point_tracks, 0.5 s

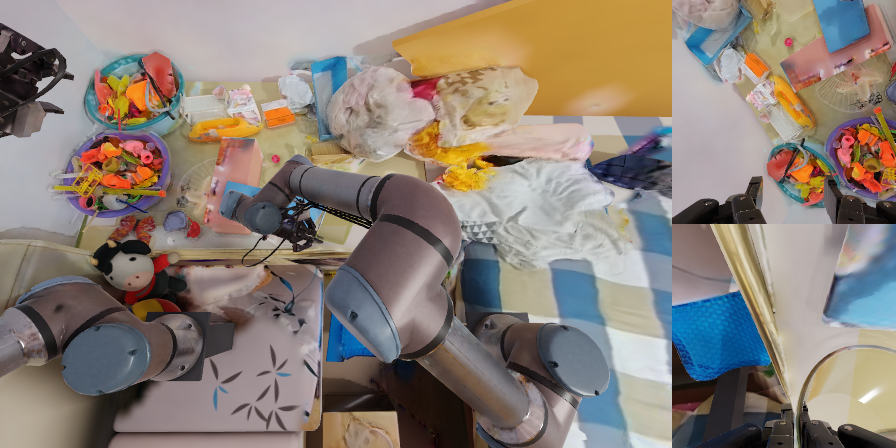R -56 51 880, 71 34 62, 20 -94 28, 7. L -442 -210 422, -14 -36 92, -53 81 24, 53. Camera 942, 1 -32 -95
0: (289.1, 227.4, 0.807)
1: (318.1, 243.3, 0.877)
2: (319.8, 235.5, 0.884)
10: (-29.7, 80.1, 0.311)
11: (49.5, 111.8, 0.430)
12: (62.6, 68.8, 0.413)

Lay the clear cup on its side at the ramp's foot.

0: (288.6, 229.0, 0.811)
1: (318.0, 243.8, 0.881)
2: (319.2, 237.9, 0.887)
10: (-29.7, 80.0, 0.311)
11: (49.6, 111.6, 0.430)
12: (62.5, 68.7, 0.413)
